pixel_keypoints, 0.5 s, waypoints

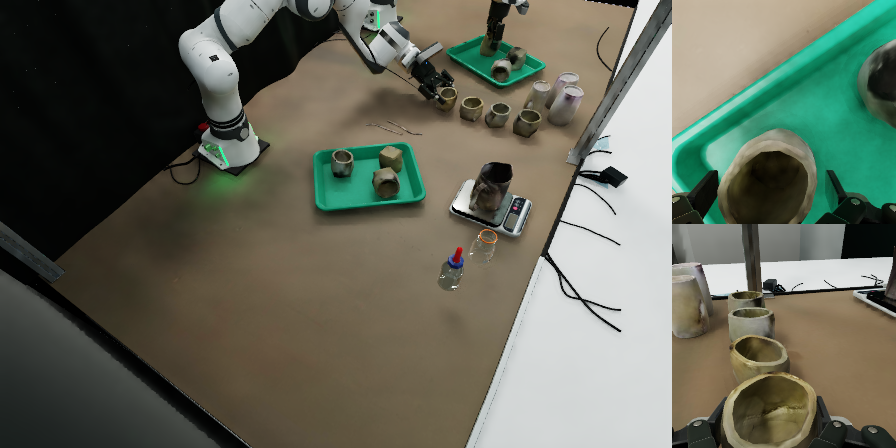R 412 -457 1340, 65 75 -14, -73 57 -38, 72. L 652 -765 1560, 6 60 80, -4 80 -60, 90. Camera 865, -6 -60 -79

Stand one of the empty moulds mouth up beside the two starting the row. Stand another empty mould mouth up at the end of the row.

R591282504622306506604325501 L660193508655242516651230500
